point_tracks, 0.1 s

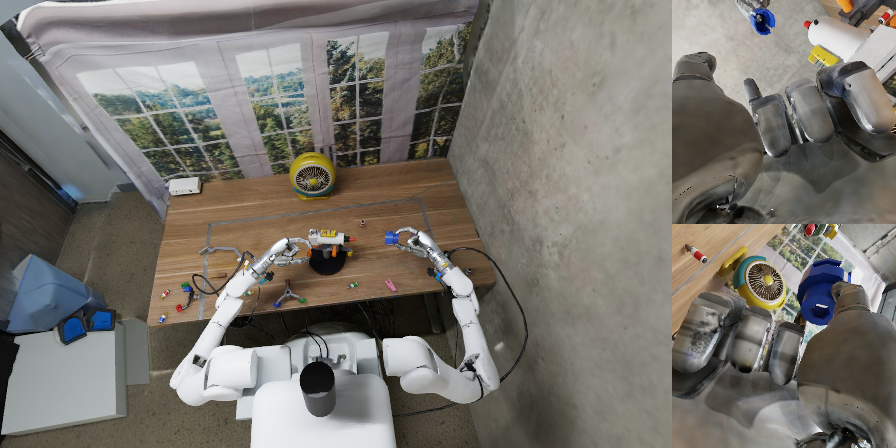R 234 61 1339, -98 -2 17, -12 80 -58, 35, tips -39 -143 239, -37 -190 240, -11 -149 138, 8 -150 135, 28 -154 126. L -98 105 1266, 98 20 -5, 20 -86 47, 34, tips -54 145 233, -53 188 233, -27 152 133, -6 155 129, 17 164 122. Camera 1406, -1 -55 -84
0: (429.7, 240.7, 1.318)
1: (397.4, 234.0, 1.355)
2: (397.2, 246.0, 1.323)
3: (-0.039, -0.143, 0.239)
4: (-0.037, -0.190, 0.240)
5: (-0.011, -0.149, 0.138)
6: (0.008, -0.150, 0.135)
7: (0.028, -0.154, 0.126)
10: (276.7, 246.3, 1.272)
11: (310.7, 246.5, 1.279)
12: (307.1, 260.0, 1.253)
13: (-0.054, 0.145, 0.233)
14: (-0.053, 0.188, 0.233)
15: (-0.027, 0.152, 0.133)
16: (-0.006, 0.155, 0.129)
17: (0.017, 0.164, 0.122)

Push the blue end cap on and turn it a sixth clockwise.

0: (421.6, 239.9, 1.332)
1: (389.7, 237.0, 1.357)
2: (389.6, 241.3, 1.345)
10: (276.7, 246.2, 1.272)
11: (310.8, 246.1, 1.280)
12: (307.0, 260.3, 1.253)
